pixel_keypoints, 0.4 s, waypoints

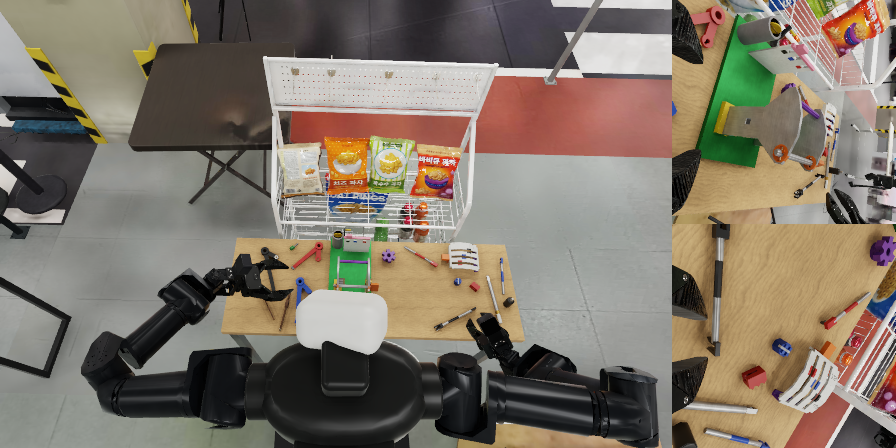R 457 306 1301, -4 -28 96, 87 -49 -10, 34. L -141 176 1285, 85 3 53, 28 83 -49, 80. Camera 1347, 1 -50 -86

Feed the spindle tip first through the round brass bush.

R665665504646645506659638506 L421584500460605498453559502
